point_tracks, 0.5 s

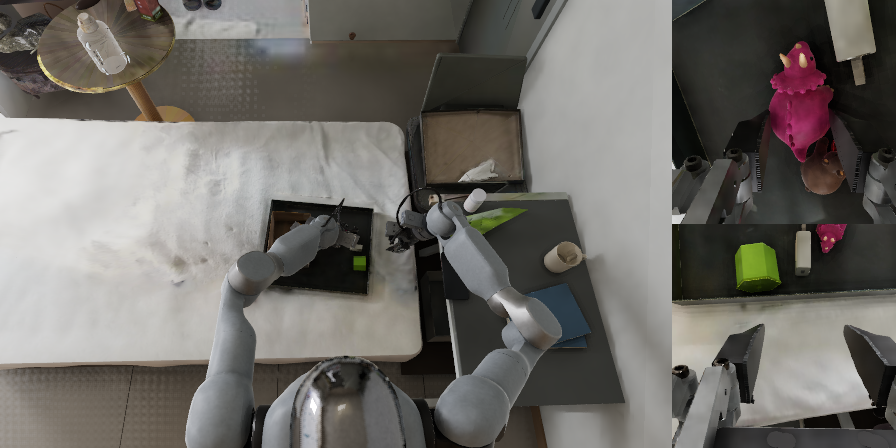R 180 62 1398, -41 26 88, 15 -93 34, 54. L 31 44 1547, 25 8 97, -38 93 2, 40. Camera 1451, 1 -41 -91
0: (408.8, 234.0, 1.293)
1: (387.7, 252.5, 1.385)
2: (390.0, 232.1, 1.410)
10: (336.4, 233.9, 1.431)
11: (341.2, 243.0, 1.548)
12: (347.2, 228.3, 1.547)

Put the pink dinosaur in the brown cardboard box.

0: (408.8, 234.0, 1.293)
1: (387.7, 252.6, 1.385)
2: (390.0, 232.1, 1.410)
10: (339.4, 231.2, 1.392)
11: (344.1, 239.2, 1.509)
12: (347.9, 225.3, 1.509)
